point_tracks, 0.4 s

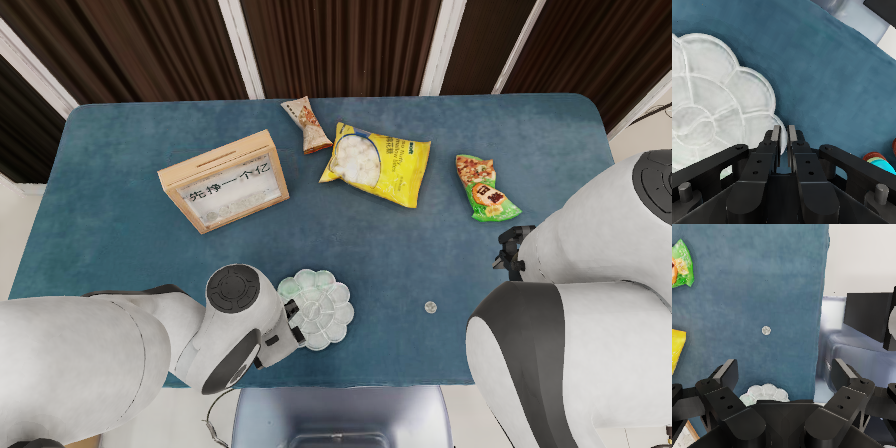R 230 100 563, 3 37 93, 5 93 -37, 85. L -127 211 856, 2 39 92, -85 50 -19, 6. Camera 892, -2 -39 -92
0: (546.8, 275.6, 0.452)
1: (500.1, 260.9, 0.583)
2: (516.1, 339.0, 0.544)
10: (262.8, 317.0, 0.745)
11: (268.0, 331.3, 0.854)
12: (279.2, 324.3, 0.858)

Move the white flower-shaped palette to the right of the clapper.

10: (263.6, 317.7, 0.750)
11: (265.1, 333.7, 0.857)
12: (283.1, 322.6, 0.865)
